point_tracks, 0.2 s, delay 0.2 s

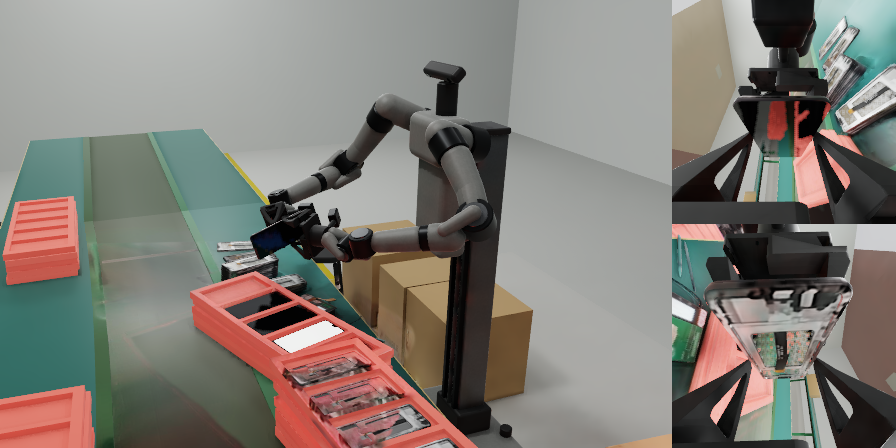R -159 27 1794, 7 46 -89, -27 -85 -46, 76. L -124 22 1782, -78 -9 62, 27 84 46, 76. Camera 860, 0 -94 -34
0: (278.1, 214.5, 1.900)
1: (283.4, 248.4, 1.816)
2: (272.4, 219.0, 1.772)
10: (324.4, 236.6, 1.708)
11: (295.9, 246.7, 1.804)
12: (285.2, 217.2, 1.760)

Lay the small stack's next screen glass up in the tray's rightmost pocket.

0: (278.1, 214.4, 1.900)
1: (282.6, 246.3, 1.813)
2: (273.2, 220.9, 1.775)
10: (324.3, 236.5, 1.707)
11: (295.0, 244.2, 1.801)
12: (286.1, 219.5, 1.764)
